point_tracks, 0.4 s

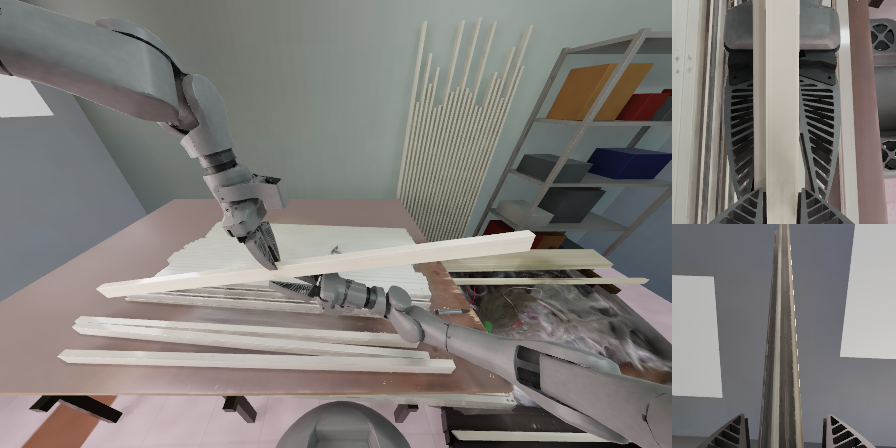R -153 138 495, -95 -28 -14, -5 56 -83, 43. L -155 95 467, 20 83 53, -5 55 -84, 18. Base. Camera 652, 0 -84 -54
0: (321.7, 287.0, 0.512)
1: (281.3, 267.3, 0.521)
2: (274.1, 286.2, 0.469)
10: (252.4, 221.9, 0.404)
11: (270.9, 267.7, 0.452)
12: (275.9, 256.8, 0.483)
base: (0.000, 0.000, 0.000)

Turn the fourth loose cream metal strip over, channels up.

0: (321.5, 287.2, 0.512)
1: (281.1, 267.9, 0.521)
2: (274.1, 286.2, 0.470)
10: (252.3, 222.0, 0.404)
11: (272.1, 265.0, 0.459)
12: (274.7, 259.3, 0.475)
